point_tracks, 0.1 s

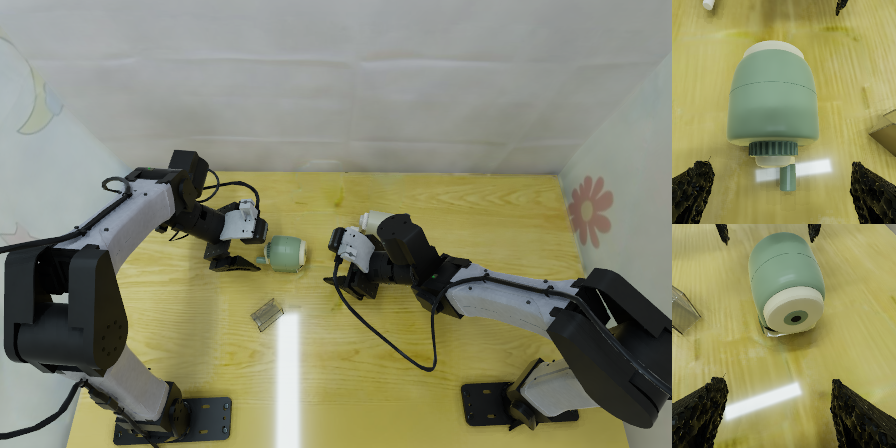R -2 79 782, -78 3 62, 30 -86 41, 64. L -152 46 788, 66 39 64, -10 89 -44, 83. Camera 807, 0 -41 -91
0: (388.9, 267.5, 0.708)
1: (328.4, 285.4, 0.765)
2: (341.4, 245.7, 0.800)
10: (204.1, 223.3, 0.711)
11: (252.6, 272.8, 0.766)
12: (262.5, 224.1, 0.811)

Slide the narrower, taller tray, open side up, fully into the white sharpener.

0: (393.4, 272.7, 0.714)
1: (335.1, 289.0, 0.779)
2: (349.8, 249.9, 0.813)
10: (202.6, 220.0, 0.697)
11: (255.7, 268.4, 0.749)
12: (265.0, 217.9, 0.791)
